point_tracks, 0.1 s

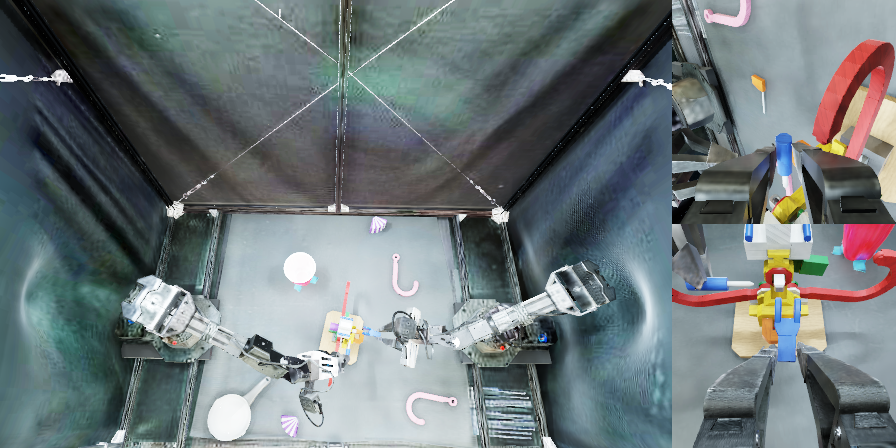R 124 312 1065, -82 9 57, 21 -88 43, 13. L 25 370 1041, 70 19 69, -72 16 68, 11. Camera 1240, 1 -44 -90
0: (420.2, 338.4, 0.997)
1: (379.0, 340.8, 1.058)
2: (380.9, 328.9, 1.072)
10: (312.9, 361.4, 0.958)
11: (341.0, 358.2, 1.052)
12: (349.2, 359.1, 1.031)

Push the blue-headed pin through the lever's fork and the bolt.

0: (417.1, 336.7, 1.001)
1: (377.1, 338.6, 1.066)
2: (378.0, 331.4, 1.075)
10: (312.7, 361.1, 0.957)
11: (342.4, 358.2, 1.047)
12: (347.8, 358.8, 1.033)
